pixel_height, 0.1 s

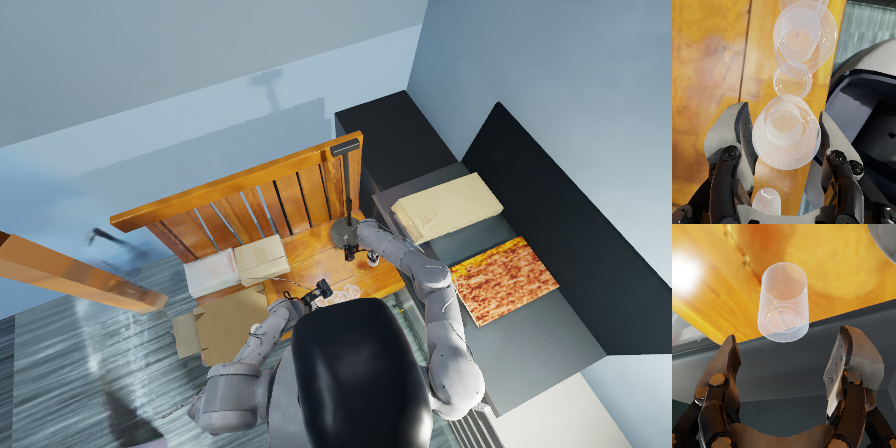R 158 1267 439, 17 99 0, -4 0 100, 75. L -68 1222 220, 48 82 32, 56 0 -83, 51. Camera 1359, -1 91 42, 100 1 0

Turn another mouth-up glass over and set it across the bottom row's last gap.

R374255082500500500501 L323302133499501500460
